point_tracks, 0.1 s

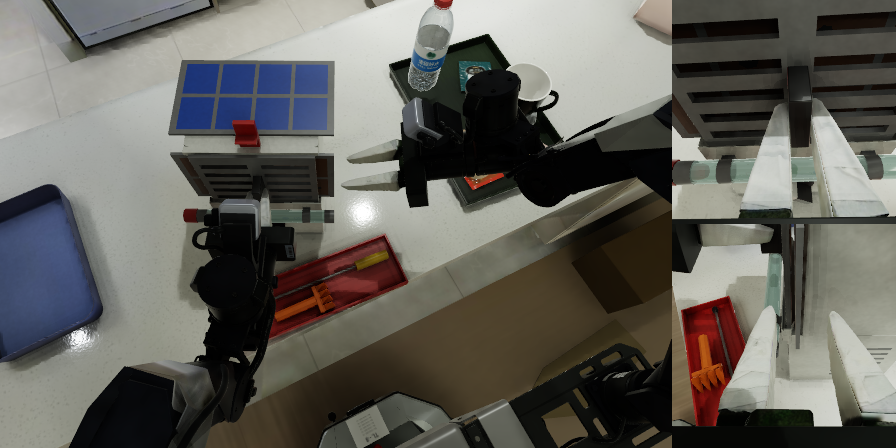R 23 -73 581, -96 9 25, 1 -92 38, 30. L -107 -33 574, 1 -84 54, 100 1 0, 12. Camera 717, 0 -38 -93
0: (441.8, 160.5, 0.551)
1: (353.0, 187.7, 0.571)
2: (352.9, 156.2, 0.590)
10: (247.4, 280.1, 0.509)
11: (269.7, 200.1, 0.574)
12: (246.3, 199.9, 0.574)

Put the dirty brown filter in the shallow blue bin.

0: (419.4, 163.9, 0.557)
1: (332.3, 189.9, 0.577)
2: (332.6, 160.7, 0.595)
10: (246.4, 278.0, 0.494)
11: (264.9, 195.6, 0.558)
12: (249.9, 195.6, 0.558)
